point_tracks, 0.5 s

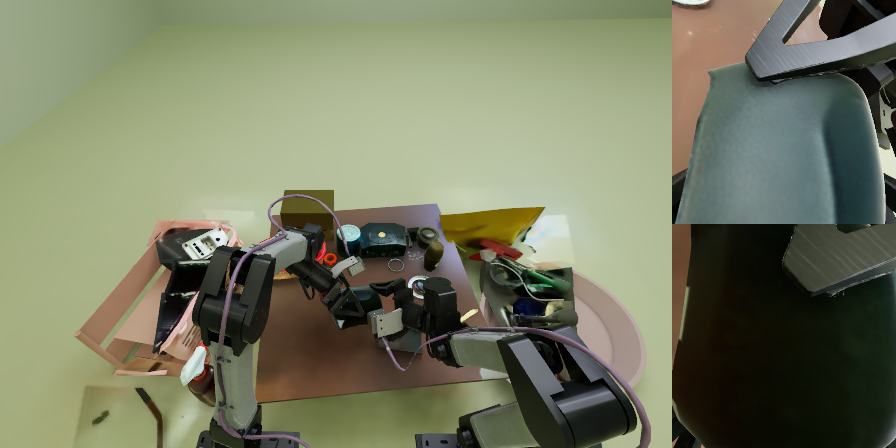R 100 196 806, -71 -11 70, -10 -96 -26, 85. L 45 194 794, 76 60 23, 16 18 -97, 90. Camera 818, -1 -70 -72
0: (418.8, 317.6, 0.722)
1: (377.5, 321.1, 0.819)
2: (374.6, 283.2, 0.792)
10: (316.5, 275.5, 0.766)
11: (359.4, 313.1, 0.741)
12: (350.0, 294.4, 0.848)

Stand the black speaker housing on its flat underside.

0: (418.8, 317.7, 0.722)
1: (377.3, 318.5, 0.817)
2: (374.8, 286.1, 0.794)
10: (316.8, 274.9, 0.763)
11: (360.7, 311.8, 0.737)
12: (351.4, 293.1, 0.843)
